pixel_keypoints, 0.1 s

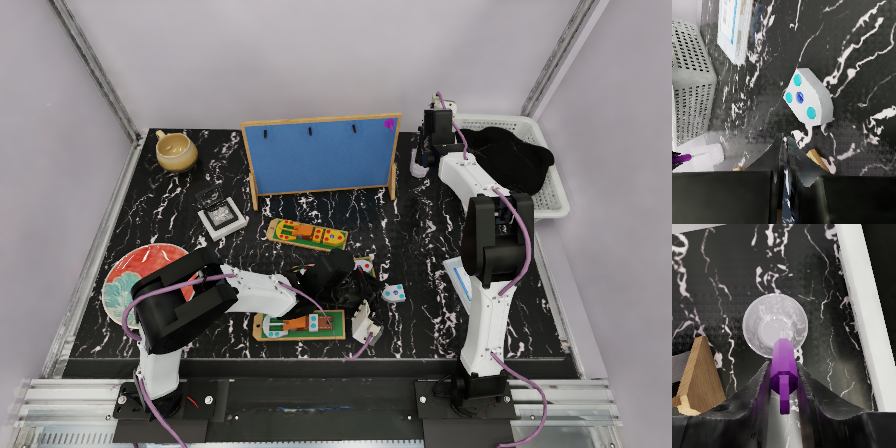R 245 -182 1036, 16 -33 93, 98 16 -11, 17. L 102 145 897, 85 21 48, -44 77 46, 0. Camera 889, 2 -54 -84

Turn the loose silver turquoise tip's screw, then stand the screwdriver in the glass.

R591414518585398513592400515 L500583500
